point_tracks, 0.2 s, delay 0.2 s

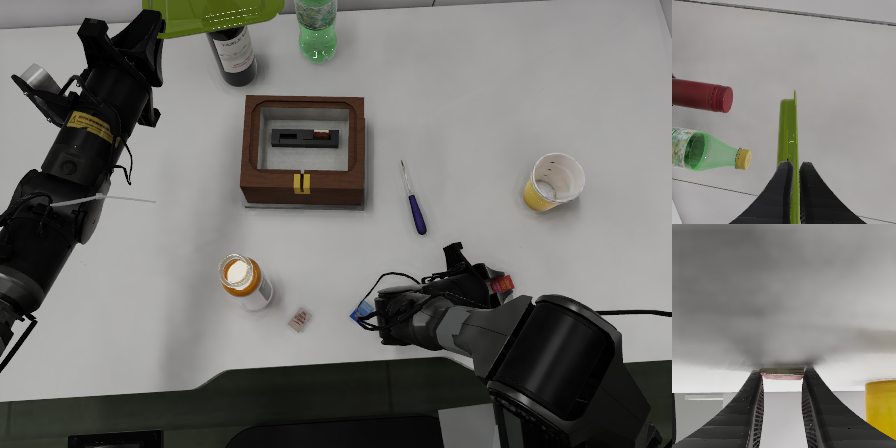R 235 90 852, 73 -8 68, -32 -92 23, 19. L -195 -208 613, 26 -89 38, -8 -41 -91, 3. Camera 862, 0 -26 -97
0: (448.0, 300.0, 0.771)
1: (503.0, 298.7, 0.848)
2: (492.6, 273.2, 0.857)
10: (102.7, 120.1, 0.568)
11: (145.0, 17.3, 0.602)
12: (153.2, 33.3, 0.624)

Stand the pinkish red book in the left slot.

0: (450.9, 299.3, 0.757)
1: (502.2, 294.1, 0.838)
2: (495.6, 276.0, 0.843)
10: (102.6, 120.2, 0.568)
11: (145.5, 18.5, 0.604)
12: (152.5, 32.2, 0.622)
